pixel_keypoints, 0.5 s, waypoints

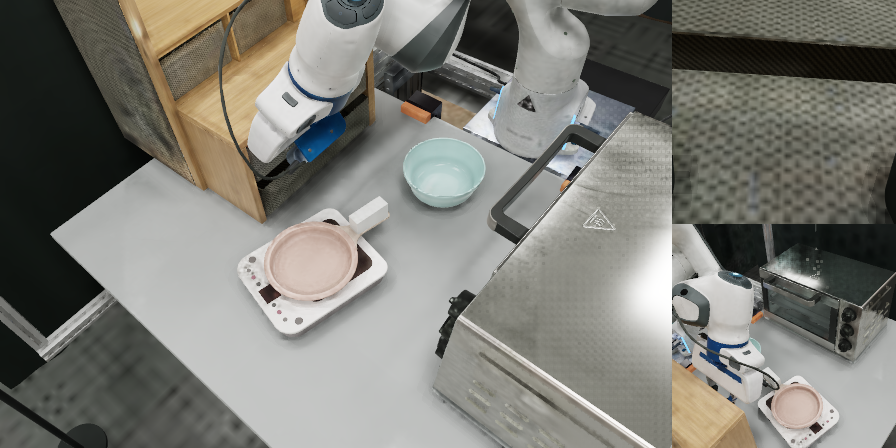R -54 -141 842, -25 35 90, -65 63 -42, 47. Camera 715, -8 -61 -79

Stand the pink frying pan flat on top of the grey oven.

R498308452508366458464392466
